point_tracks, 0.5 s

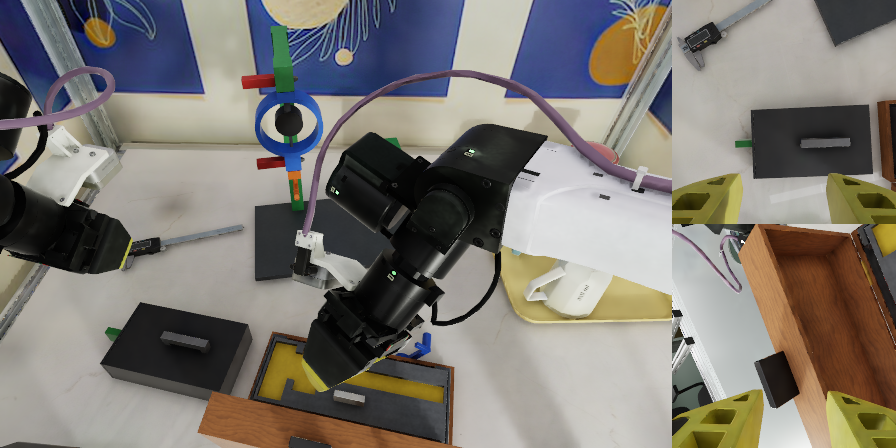R -6 147 411, -53 80 30, 51 2 86, 30. L -272 29 486, 13 30 94, 96 19 -20, 42. Camera 606, -1 -70 -71
0: (400.6, 281.8, 0.375)
1: (315.5, 383.2, 0.389)
2: (342.7, 368.2, 0.432)
10: (9.6, 216.1, 0.373)
11: (122.9, 254.9, 0.480)
12: (76.9, 244.3, 0.492)

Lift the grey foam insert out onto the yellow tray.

0: (375.2, 289.5, 0.395)
1: (337.3, 389.7, 0.436)
2: (356.1, 358.3, 0.477)
10: (9.6, 215.9, 0.373)
11: (123.1, 254.8, 0.480)
12: (76.8, 244.1, 0.492)
